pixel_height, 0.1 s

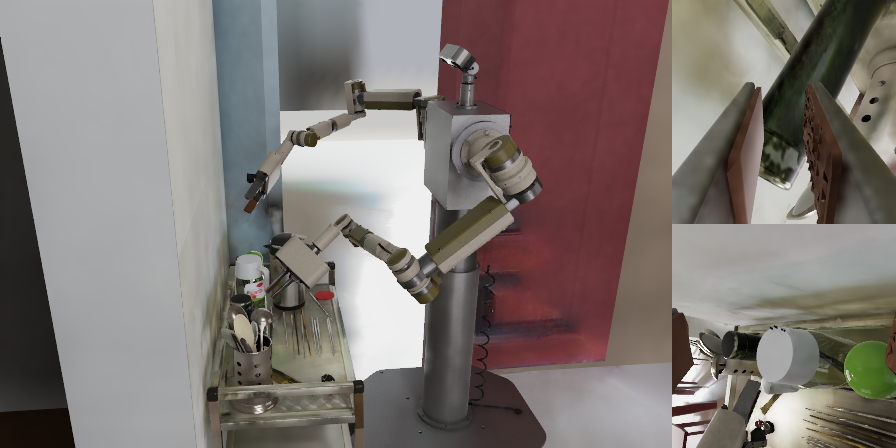R -281 603 1855, -44 57 -70, -17 71 68, 84. L -187 791 1587, -70 59 -41, 71 49 -50, 17. Camera 1000, 0 34 94, 100 0 0

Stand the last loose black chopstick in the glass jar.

L273312157517479476499
